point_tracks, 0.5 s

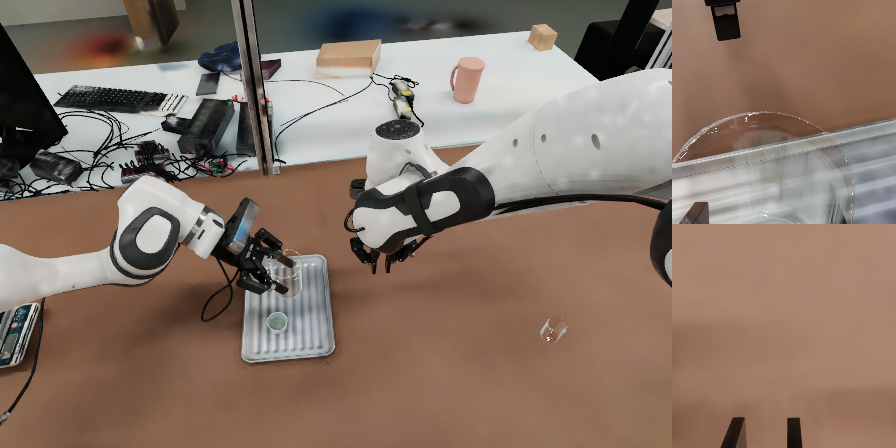R 96 92 922, 1 68 73, 99 -8 6, 27. L -104 113 919, 77 52 37, -16 72 -67, 64. Camera 810, 0 -68 -73
0: (385.3, 229.1, 0.834)
1: (370.2, 267.7, 0.920)
2: (391.8, 265.9, 0.923)
10: (239.1, 249.2, 0.875)
11: (282.3, 293.3, 0.891)
12: (291.8, 261.5, 0.947)

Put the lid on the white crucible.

0: (417.6, 216.8, 0.857)
1: (399.7, 255.5, 0.943)
2: (420.7, 253.8, 0.946)
10: (241.2, 252.2, 0.884)
11: (282.5, 300.8, 0.891)
12: (294.8, 260.2, 0.963)
